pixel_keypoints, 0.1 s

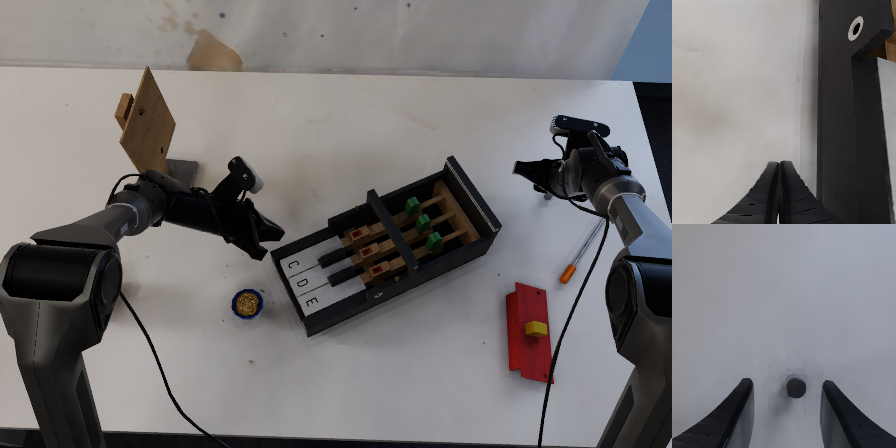R 380 -72 954, 14 1 99, 96 25 -14, 35. L -102 14 921, 69 24 68, 46 58 -67, 0. Camera 875, 0 -46 -89

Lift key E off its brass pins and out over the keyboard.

R739425496705429496734439497 L381490508446524499441513500
